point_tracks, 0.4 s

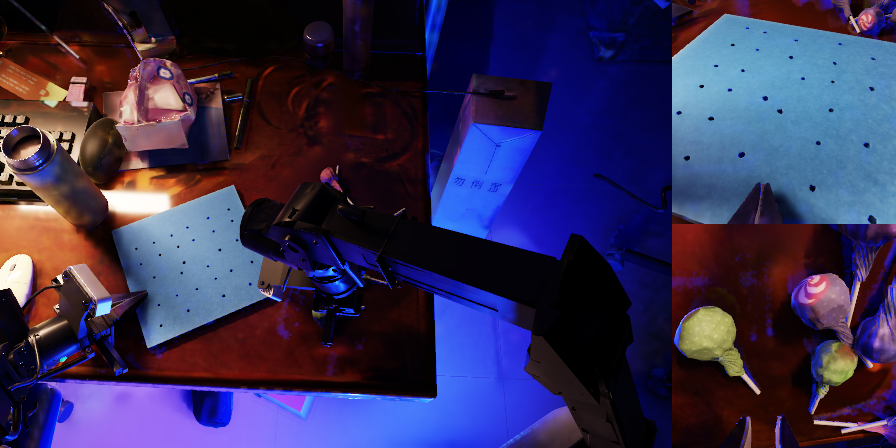R 18 91 744, 19 35 92, 17 -93 32, 14. L -278 104 777, 70 -40 59, 66 68 -32, 0. Camera 766, 0 -41 -91
0: (332.4, 266.2, 0.634)
1: (347.4, 303.4, 0.738)
2: (351.4, 279.0, 0.749)
10: (55.1, 341.6, 0.706)
11: (143.8, 302.1, 0.774)
12: (136.1, 292.0, 0.780)

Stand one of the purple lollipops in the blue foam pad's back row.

0: (329.9, 249.9, 0.617)
1: (331.0, 282.4, 0.728)
2: (352.2, 266.8, 0.731)
10: (56.3, 342.8, 0.708)
11: (144.6, 303.9, 0.777)
12: (136.9, 293.8, 0.784)
